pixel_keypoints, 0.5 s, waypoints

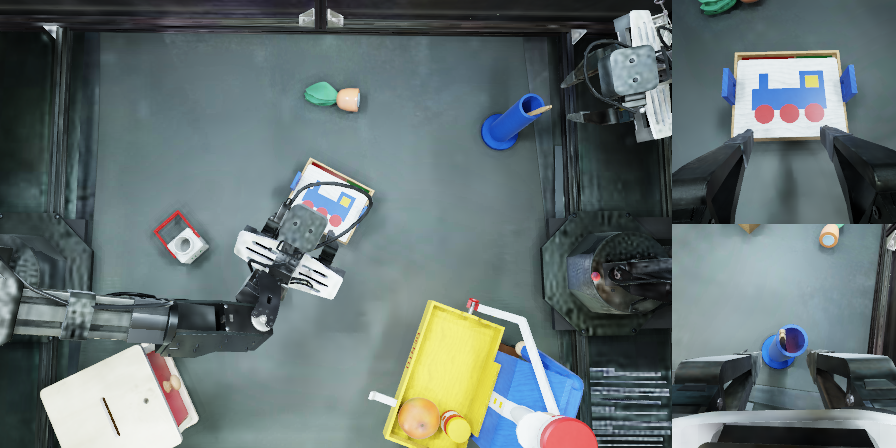R 321 -168 673, -54 8 84, -21 -98 -5, 36. L -39 4 754, 29 -55 78, 90 44 -2, 54. Camera 835, 4 -11 -99

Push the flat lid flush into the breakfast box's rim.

R833271500739343500732287500 L445585511497528510452494510
